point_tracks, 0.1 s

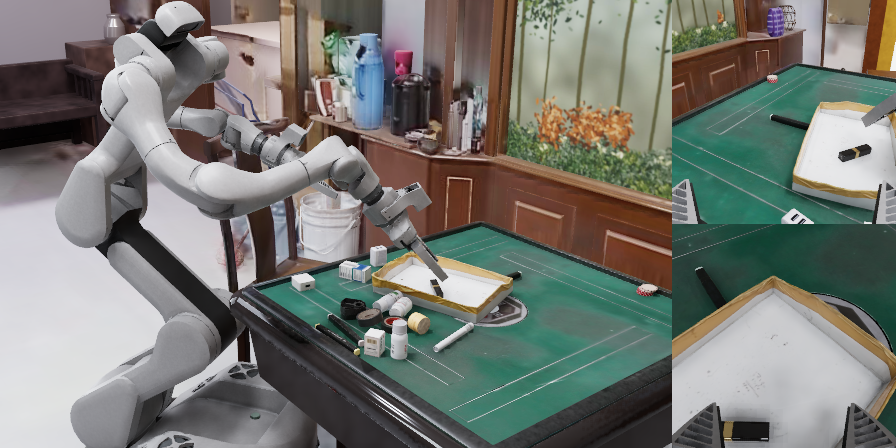R 241 103 1901, 63 69 36, 12 37 -92, 84. L 18 -99 2142, 87 46 -17, -35 34 -87, 119. Camera 847, 0 -94 -34
0: (406.9, 232.7, 1.858)
1: (432.2, 258.3, 1.949)
2: (442.6, 276.6, 1.853)
10: (303.9, 167.0, 2.163)
11: (333.3, 195.1, 2.081)
12: (351.3, 179.4, 2.202)

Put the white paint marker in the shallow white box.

0: (398.5, 242.7, 1.797)
1: (425.9, 269.0, 1.886)
2: (435.4, 288.4, 1.788)
